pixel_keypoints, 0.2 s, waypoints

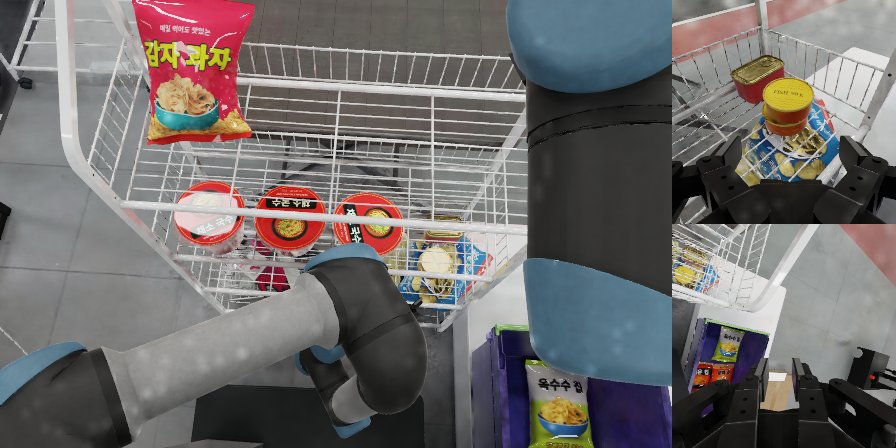R 269 -51 442, 55 15 82, 79 -42 -45, 22. L 168 151 1191, 66 -32 68, 64 72 -28, 85. Camera 756, 0 -36 -93

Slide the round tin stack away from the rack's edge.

R789354500776431498820401503 L560608517602596517571551515
